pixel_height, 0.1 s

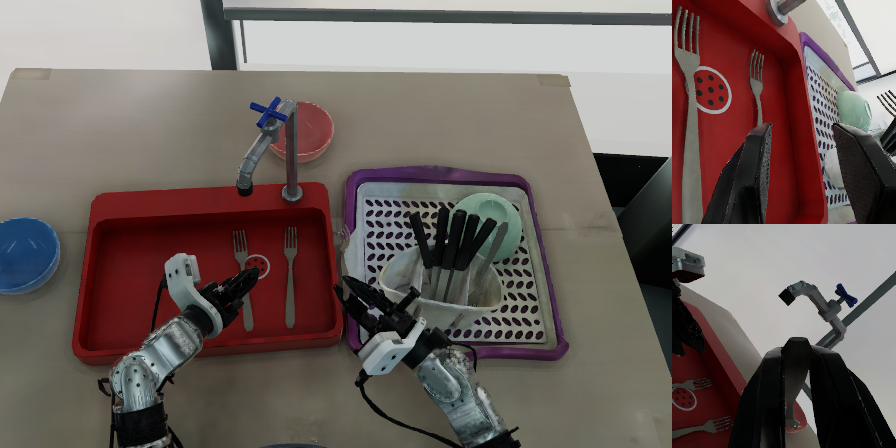R 49 669 320, -77 -22 60, 53 -73 42, 14. L -91 776 386, 50 33 80, 61 -79 -5, 34. Camera 885, 5 85 53, 100 -6 0

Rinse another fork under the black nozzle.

R367280233480504515486 L244274098495497520501
